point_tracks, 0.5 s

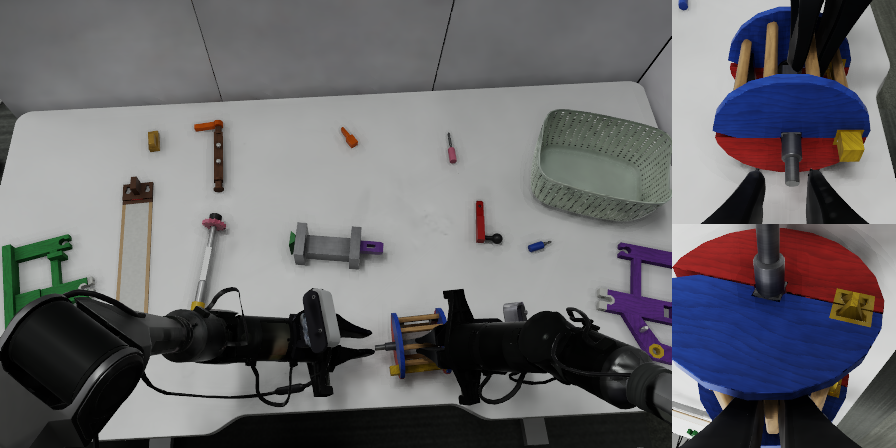R 127 168 780, -50 17 85, 11 98 -14, 6. L 37 169 798, 86 14 49, 10 90 -43, 19. Camera 861, -2 -43 -90
0: (490.8, 345.9, 0.678)
1: (426.4, 335.4, 0.781)
2: (428.8, 354.7, 0.778)
10: (286.0, 339.8, 0.739)
11: (364.0, 356.5, 0.790)
12: (360.8, 329.6, 0.806)

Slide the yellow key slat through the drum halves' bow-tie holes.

0: (490.6, 345.8, 0.678)
1: (426.5, 337.6, 0.781)
2: (428.3, 352.2, 0.778)
10: (272.9, 317.2, 0.742)
11: (351.8, 335.0, 0.800)
12: (339.3, 286.1, 0.826)
